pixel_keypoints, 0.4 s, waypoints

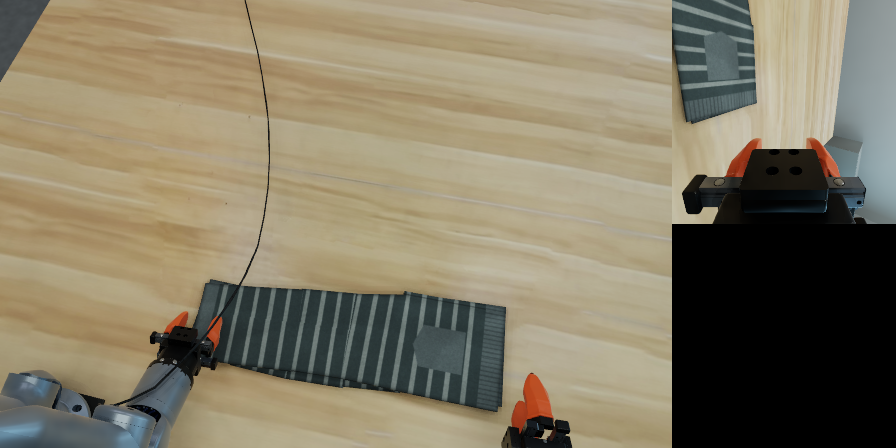R 236 212 707, 13 -56 82, 9 -81 -57, 45. L -209 148 885, 12 -47 88, -99 -15 6, 45. Camera 918, 0 -39 -92

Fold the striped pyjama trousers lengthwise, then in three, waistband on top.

R705876500682782502698728498 L333725534340642530382651530
